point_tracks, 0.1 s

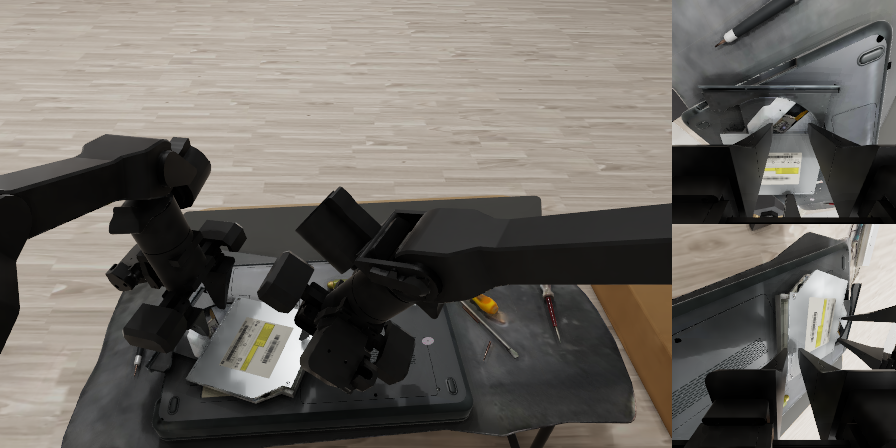R -30 138 578, -49 48 72, -80 -57 -16, 13. L -163 121 620, 18 74 65, 33 -67 67, 40. Camera 583, 0 -72 -70
0: (363.6, 301.1, 0.491)
1: (321.9, 344.0, 0.581)
2: (300.3, 329.7, 0.575)
10: (174.5, 251.8, 0.542)
11: (222.8, 298.3, 0.640)
12: (199.7, 334.9, 0.600)

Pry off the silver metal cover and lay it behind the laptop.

0: (377.5, 305.2, 0.487)
1: (318.6, 338.3, 0.574)
2: (299.6, 322.9, 0.565)
10: (178.0, 254.9, 0.548)
11: (223.5, 302.9, 0.644)
12: (200.3, 338.3, 0.603)
